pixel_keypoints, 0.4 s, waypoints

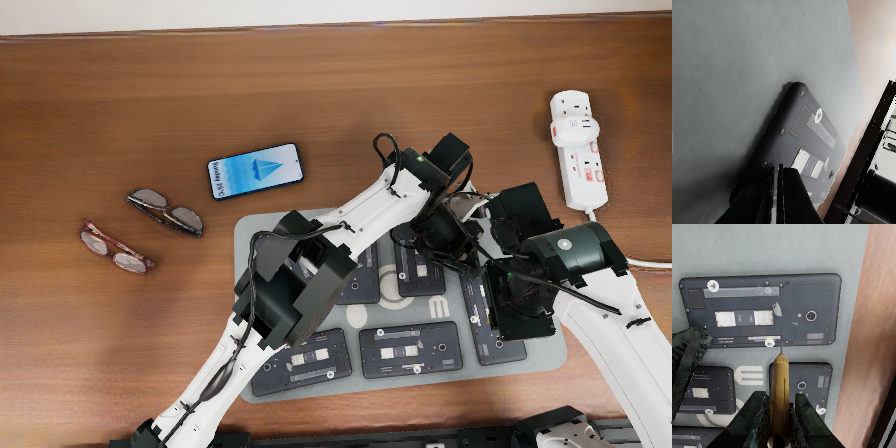R 225 120 772, 1 36 93, 12 93 -35, 10. L 216 73 893, 61 67 42, 49 10 -87, 0. Camera 886, -1 -34 -94

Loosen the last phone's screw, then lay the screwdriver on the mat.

R683609514655628510658649515 L594496506637574508629571507
